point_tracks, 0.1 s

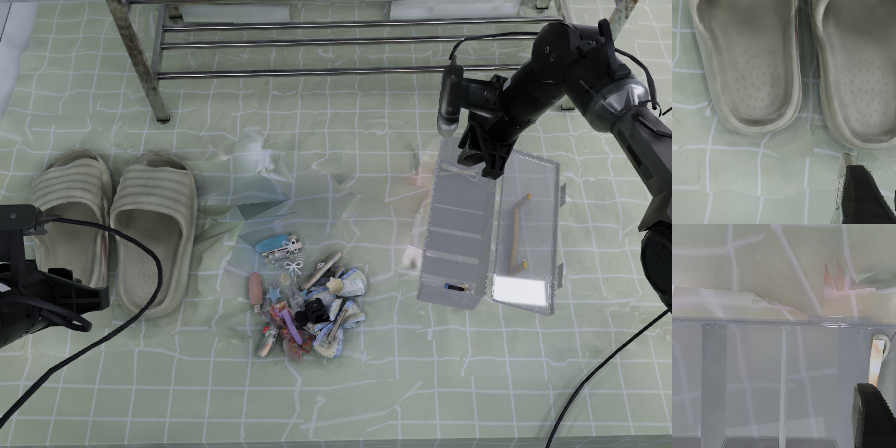R 179 -99 811, -28 34 90, 15 -91 39, 15. L -288 66 631, -1 -6 100, 100 -2 0, 20. Camera 761, 0 -45 -89
0: (516.6, 105.1, 0.703)
1: (467.2, 162.1, 0.804)
2: (468.9, 139.7, 0.818)
10: (-0.4, 309.6, 0.511)
11: (81.9, 285.8, 0.631)
12: (43.7, 286.8, 0.631)

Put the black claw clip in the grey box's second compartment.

0: (484.7, 118.9, 0.686)
1: (441.9, 180.4, 0.786)
2: (441.7, 152.0, 0.802)
10: (-0.4, 309.6, 0.511)
11: (81.5, 285.9, 0.631)
12: (44.1, 286.7, 0.631)
